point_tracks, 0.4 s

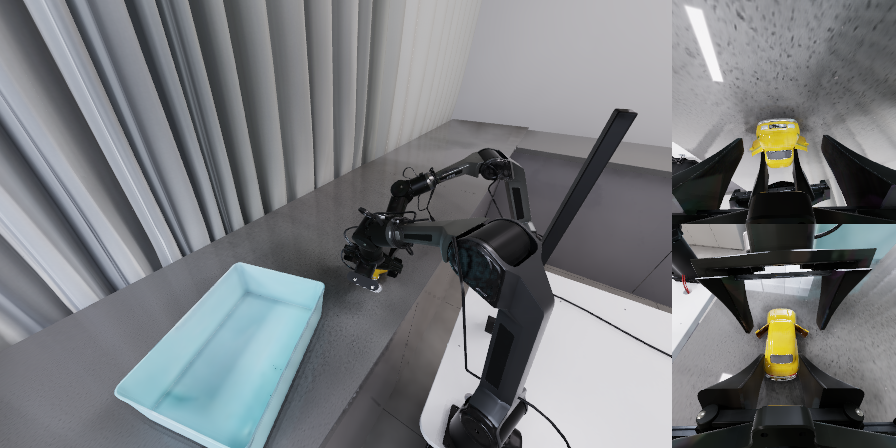R 137 105 775, -34 93 -15, -88 -26 39, 42. L 107 123 729, 16 48 86, -90 -29 33, 96. Camera 533, 0 -83 -55
0: (392.4, 221.8, 0.794)
1: (390.4, 261.1, 0.763)
2: (371.1, 254.9, 0.788)
10: (371.1, 250.4, 0.625)
11: (354.3, 259.8, 0.748)
12: (392.3, 273.6, 0.710)

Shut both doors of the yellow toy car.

0: (392.3, 221.8, 0.794)
1: (389.6, 260.9, 0.764)
2: (371.8, 255.1, 0.787)
10: (373.8, 249.9, 0.633)
11: (359.4, 260.1, 0.753)
12: (391.5, 272.4, 0.719)
